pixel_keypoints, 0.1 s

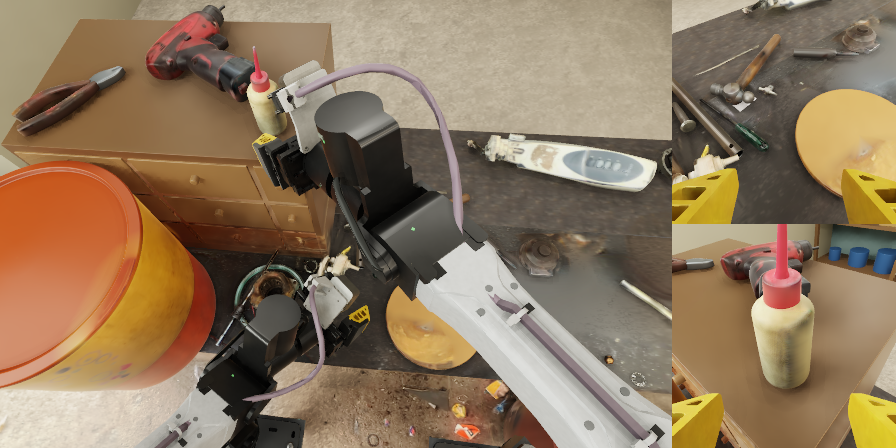R -57 -122 481, -53 -56 64, 82 -52 23, 62. L 23 128 642, 70 -35 63, 67 63 -39, 54. Camera 811, -7 -44 -89

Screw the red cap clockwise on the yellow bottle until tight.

R519440461436395466494347470 L460666500
